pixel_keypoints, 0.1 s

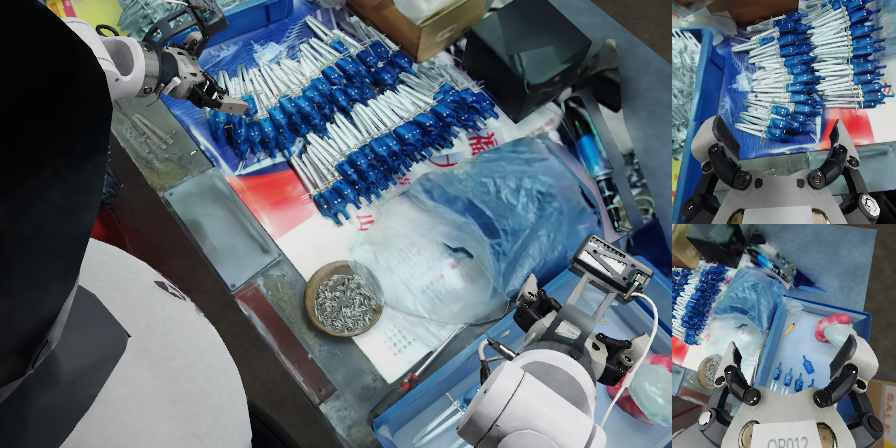R 274 98 773, 47 -31 82, 80 54 -26, 126. L -161 -221 1051, 67 -8 74, 52 76 -39, 126. Camera 949, 0 -47 -88

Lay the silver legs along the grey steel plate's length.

L323274501409337507371240500
